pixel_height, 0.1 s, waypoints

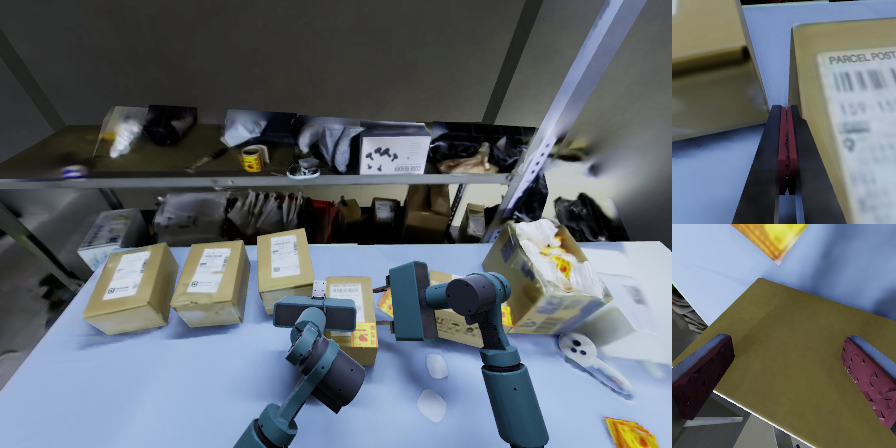R 102 592 350, -54 77 34, 2 42 -91, 66. L -31 574 356, 5 72 69, 100 0 -7, 0. Base. Camera 665, 0 68 74, 100 0 0

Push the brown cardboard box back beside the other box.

R378302073500502500501 L322296090500502500500 B500500500
